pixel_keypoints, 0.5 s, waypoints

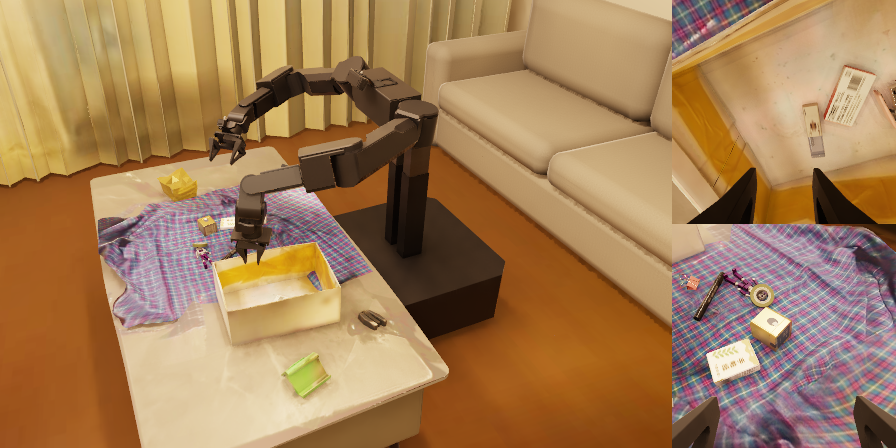R -393 -221 2125, -29 87 -39, -94 -19 28, 76. L -229 98 1692, -6 82 56, 100 9 -3, 31. Base. Camera 1200, 0 -83 -56

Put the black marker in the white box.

R399362500400408499373401501 L392450578405504573387497581 B500500501
